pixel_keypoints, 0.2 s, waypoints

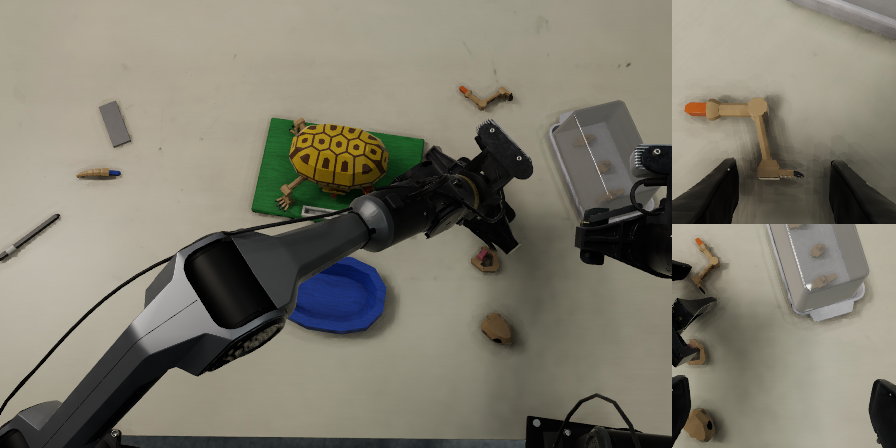R 313 10 701, 3 -9 100, 100 6 -3, 99. L 205 -36 905, 48 -5 87, 59 76 -28, 49. Camera 865, -1 -33 -94

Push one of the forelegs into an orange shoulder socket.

R852535500739508500855519500 L624461506668486507637432505
